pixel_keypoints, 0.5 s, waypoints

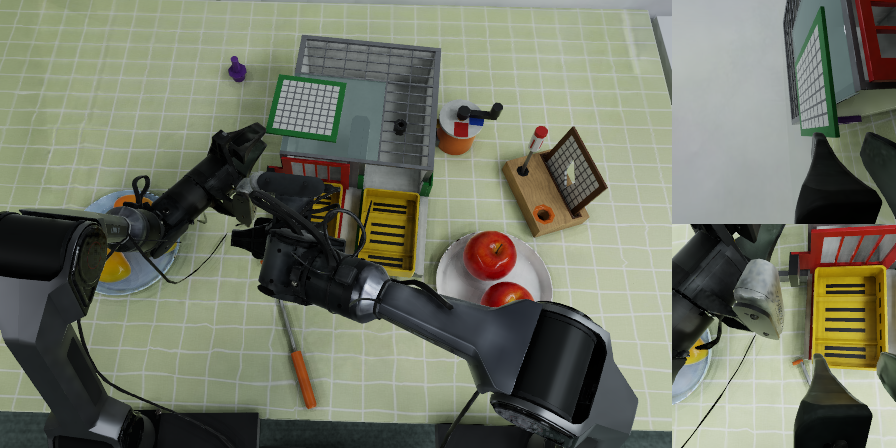R -67 15 764, -10 -12 99, 99 10 12, 43. L -124 -135 853, 63 -66 42, -9 46 88, 30. Camera 850, 0 -38 -92

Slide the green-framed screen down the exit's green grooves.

R454625473430610478471605478 L384430511438371508436340503
